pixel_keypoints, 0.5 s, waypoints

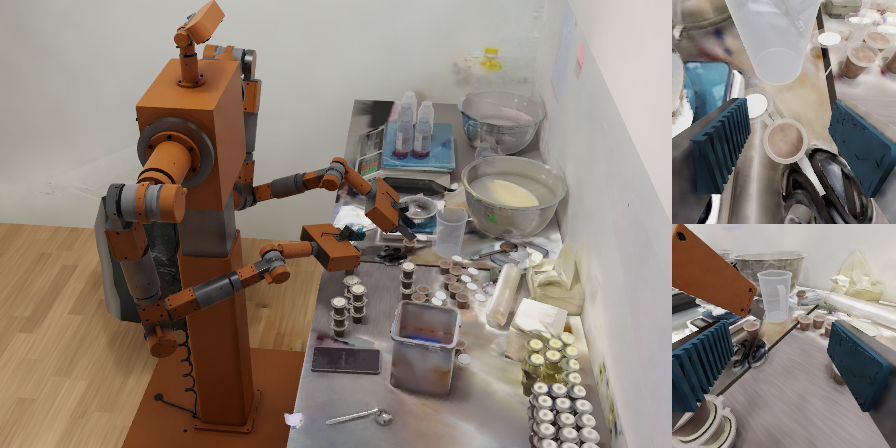R 82 50 1991, 85 -7 52, 48 50 -72, 63. L 213 18 2159, 72 62 32, -11 56 -82, 51. Camera 1309, 0 -83 -56

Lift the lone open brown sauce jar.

R492534500524518499538540502 L546485509575532511574514507
